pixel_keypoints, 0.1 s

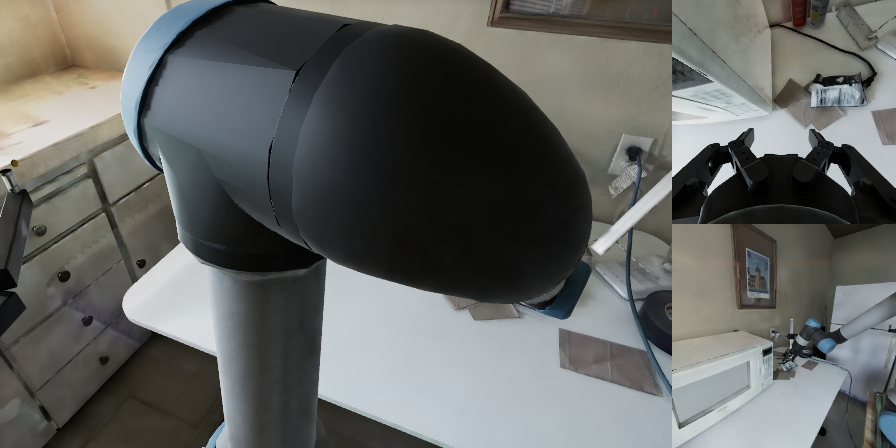R 215 39 846, 7 42 91, 87 42 -26, 85. Camera 728, 1 -80 -60

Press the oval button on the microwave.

R601523565566534555615555572
